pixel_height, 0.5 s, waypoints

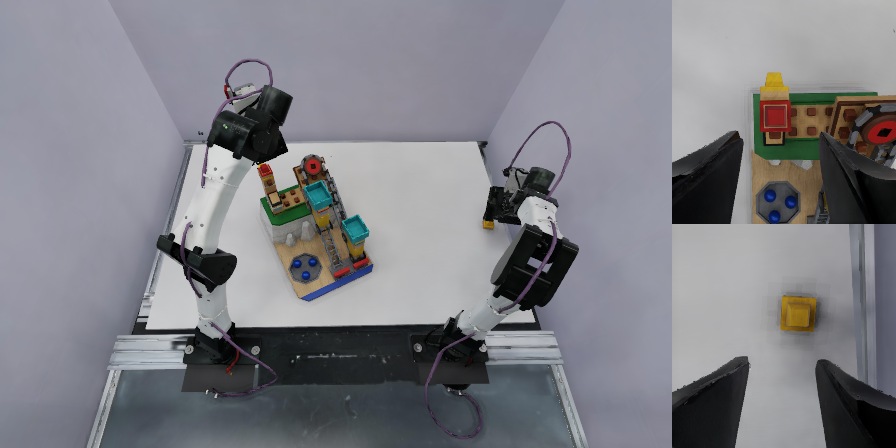R 497 861 543, 7 82 57, 99 1 -13, 45. L -175 610 566, -29 66 70, 89 -8 44, 56. Camera 950, 1 86 51, 100 -1 0

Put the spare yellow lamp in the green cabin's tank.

R499214092502505499499 L261153338499500500499
